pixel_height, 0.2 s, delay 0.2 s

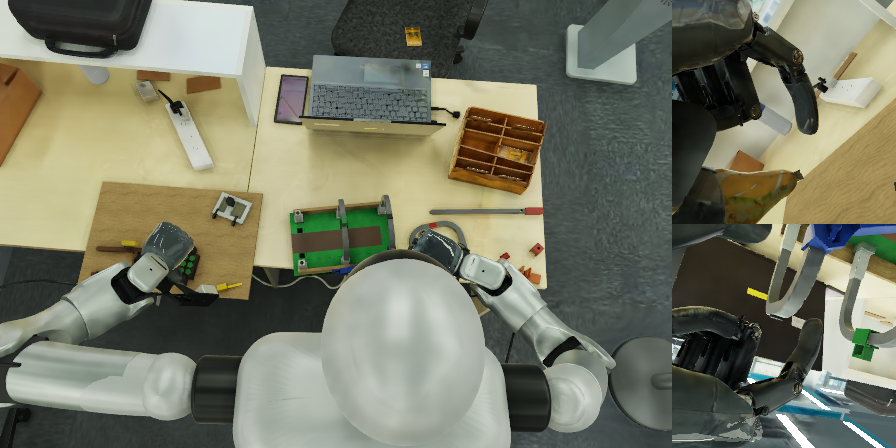R 159 1180 329, -53 75 40, -77 -62 16, 55, tips 24 100 131, 18 160 138, 2 107 74, -19 110 78, -39 109 74. L -365 1164 331, -41 89 21, -41 2 -91, 29, tips 55 -111 115, 58 -147 129, 28 -105 67, 7 -114 72, -12 -119 68. Camera 1323, 0 94 33, 100 0 0

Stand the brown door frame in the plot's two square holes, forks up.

R405256144500500500505t500501500i500500500 L141272105497470501497t500500500i500500500
